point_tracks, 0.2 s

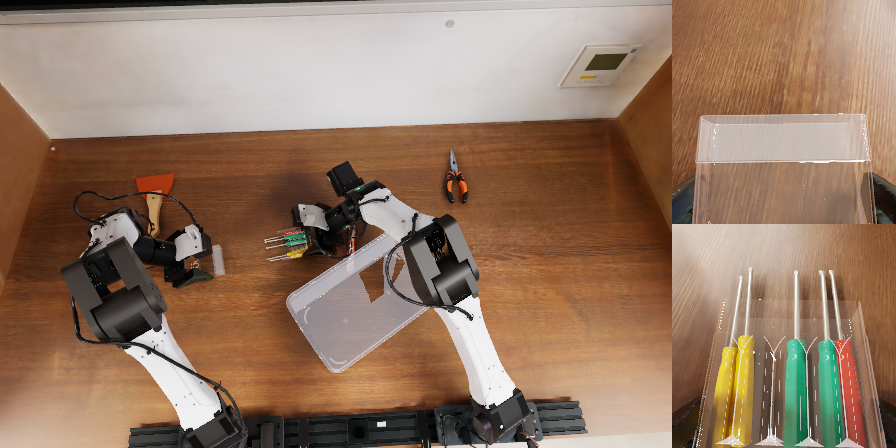R -78 40 1013, -75 46 48, -24 -86 45, 75. L -305 91 986, 61 24 75, 25 85 -47, 75. Camera 940, 1 -45 -89
0: (341.2, 217.2, 0.955)
1: (307.9, 258.1, 0.991)
2: (299.8, 223.5, 1.034)
10: (158.6, 253.2, 0.895)
11: (208.3, 281.1, 0.963)
12: (204.3, 245.2, 1.008)

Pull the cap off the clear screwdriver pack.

0: (341.1, 216.9, 0.954)
1: (307.4, 254.8, 0.996)
2: (301.0, 225.4, 1.032)
10: (153.4, 252.6, 0.894)
11: (202.7, 278.4, 0.967)
12: (199.6, 246.2, 1.004)
